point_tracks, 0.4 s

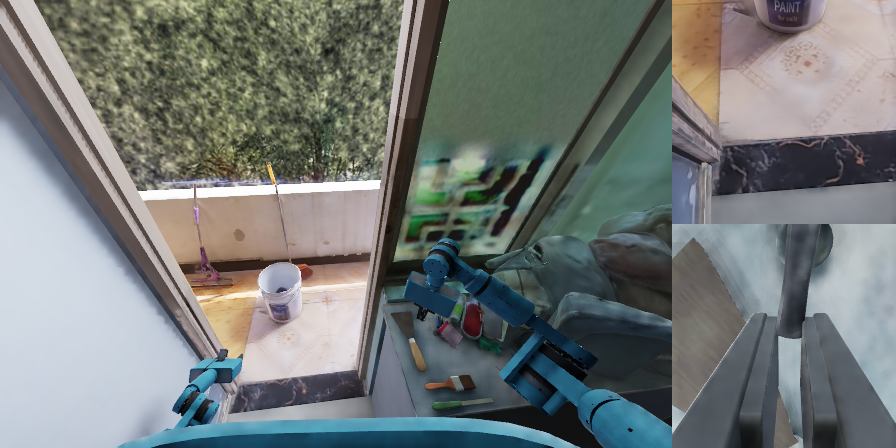R 287 306 767, -1 81 58, 83 33 -45, 7. L -420 535 914, -2 18 98, 100 0 2, 72. Base. Camera 742, -1 -82 -57
0: (430.5, 292.5, 0.697)
1: (417.5, 313.3, 0.773)
2: (425.4, 317.3, 0.761)
10: (215.9, 371.3, 0.796)
11: (242.4, 357.7, 0.915)
12: (219.2, 358.0, 0.913)
base: (0.000, 0.000, 0.000)

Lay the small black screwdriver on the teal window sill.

0: (425.4, 287.1, 0.713)
1: (414.3, 307.8, 0.790)
2: (419.6, 311.5, 0.778)
10: (215.9, 371.4, 0.796)
11: (242.4, 357.7, 0.915)
12: (219.2, 358.0, 0.913)
